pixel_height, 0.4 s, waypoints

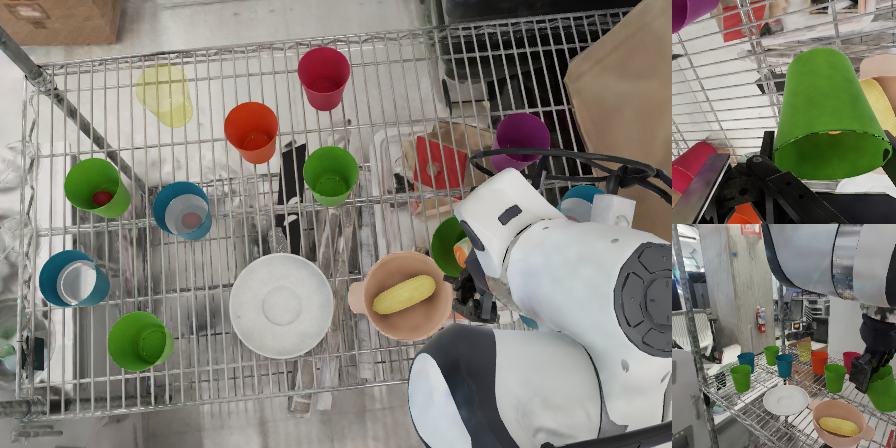R 146 699 159, -17 93 32, -15 29 -94, 74. Camera 855, 0 97 26, 100 0 0

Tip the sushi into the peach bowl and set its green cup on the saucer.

R462259158496497499459
